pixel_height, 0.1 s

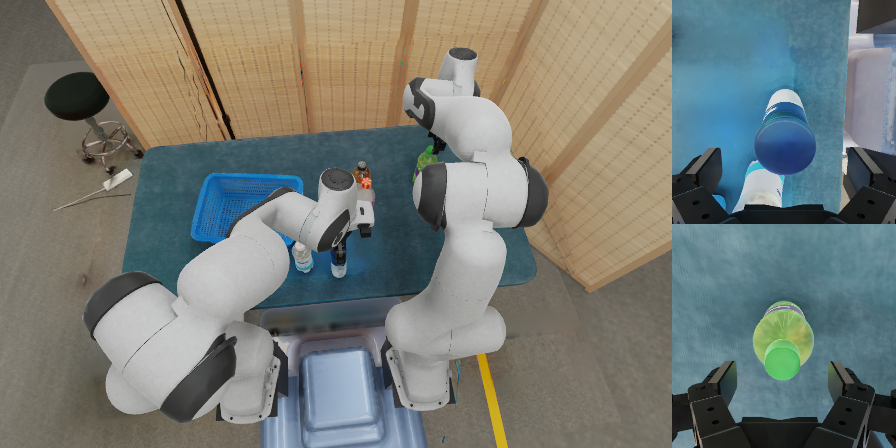R 300 931 805, -1 100 0, 5 0 -100, 64. L -9 961 452, 0 100 0, 8 0 -100, 85. Camera 1162, -2 88 48, 100 2 0

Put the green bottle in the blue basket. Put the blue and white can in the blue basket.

R433144222500500500499 L339248189500500500500
